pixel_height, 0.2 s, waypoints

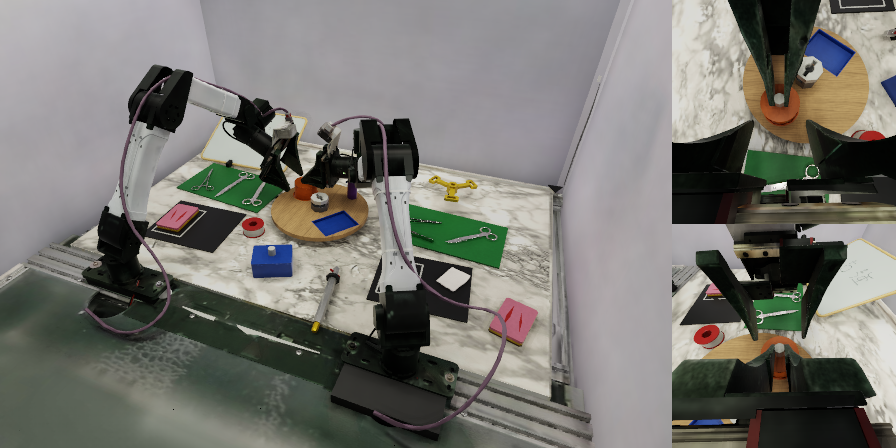R -78 588 1015, -92 13 37, 37 1 93, 17. L -117 600 1030, 82 50 -28, -34 2 -94, 87. Camera 673, 0 59 80, 100 0 0

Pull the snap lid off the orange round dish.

R307177084499500500483 L304186052499499500501
